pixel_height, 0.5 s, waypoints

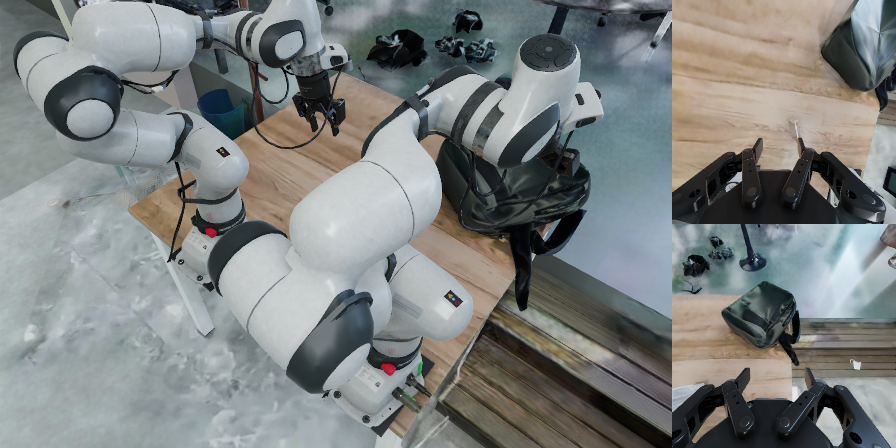R 388 609 677, 33 88 35, 75 -3 -66, 89. L -32 732 955, 17 98 -4, 84 -17 -51, 61. Camera 1004, 0 76 66, 100 1 0

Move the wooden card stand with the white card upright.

L337161211477494505494
